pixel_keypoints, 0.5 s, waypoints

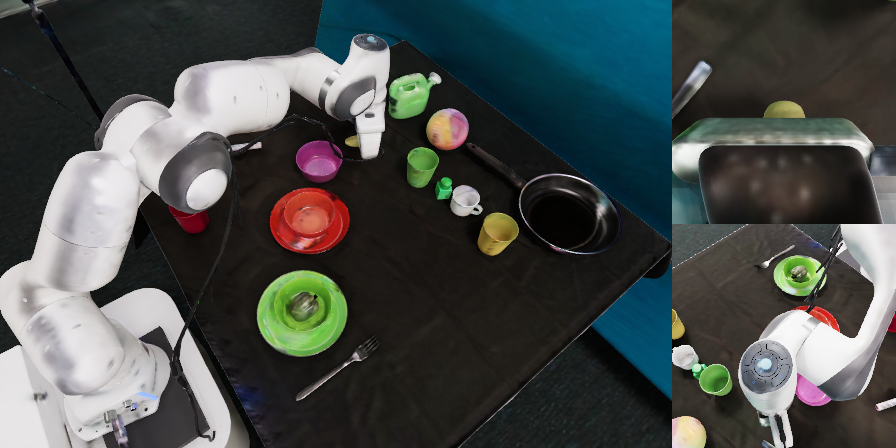R 68 -215 1076, 0 54 84, 11 84 -54, 29. Camera 860, 0 -54 -84

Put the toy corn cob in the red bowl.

R528315484524367479526375493
